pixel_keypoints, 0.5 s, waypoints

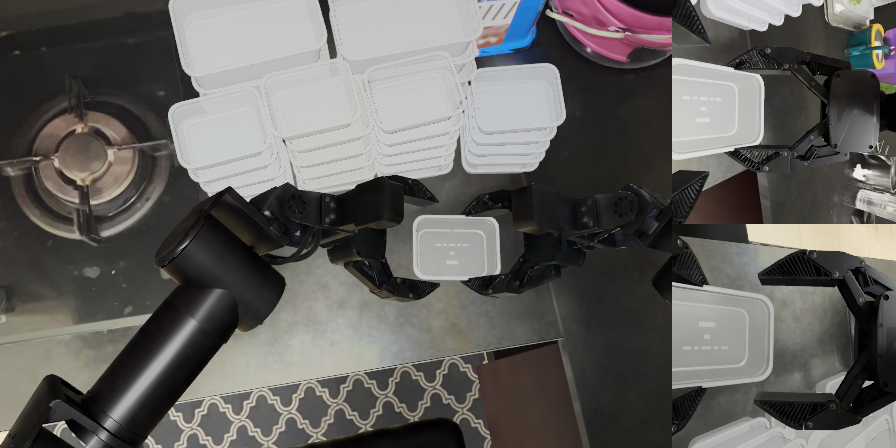R 171 35 949, -64 18 75, 2 -97 24, 80. L 136 29 929, 82 16 55, -2 97 -25, 103. Camera 1023, 0 -25 -97

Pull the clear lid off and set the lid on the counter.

R705516499628571505627505494 L535513506609577511607492498
